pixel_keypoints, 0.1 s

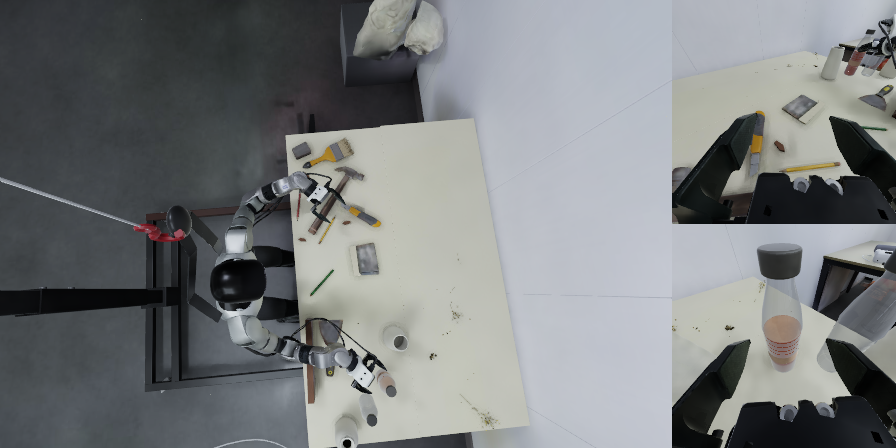R 137 518 1155, 75 61 25, -59 79 -13, 81. L 0 -41 1236, 77 63 13, -61 78 -16, 80. Camera 1360, 1 -19 -98

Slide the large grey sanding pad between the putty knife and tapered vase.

R510701483546707485528751481 L473449502491498504508462506
